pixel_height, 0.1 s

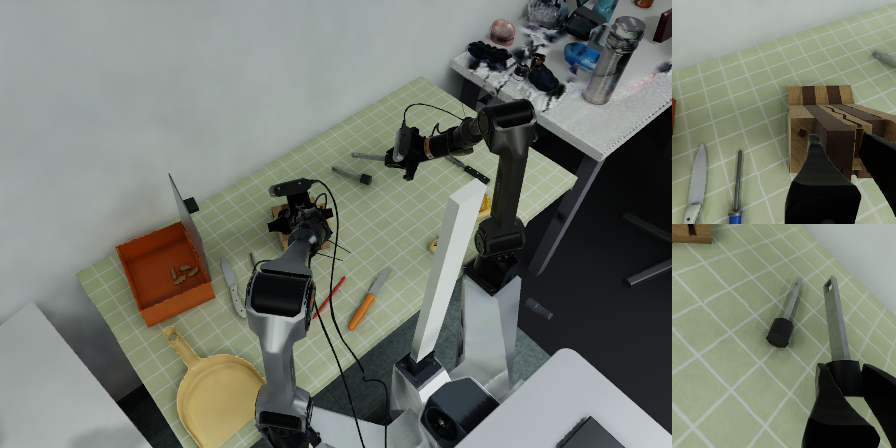R 148 1076 1046, -67 65 36, 15 -36 92, 28. L -93 1000 789, -21 70 68, 96 1 29, 36. Camera 1147, 0 79 61, 100 0 0

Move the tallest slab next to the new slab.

R391159071500500500489 L296217142499499499501
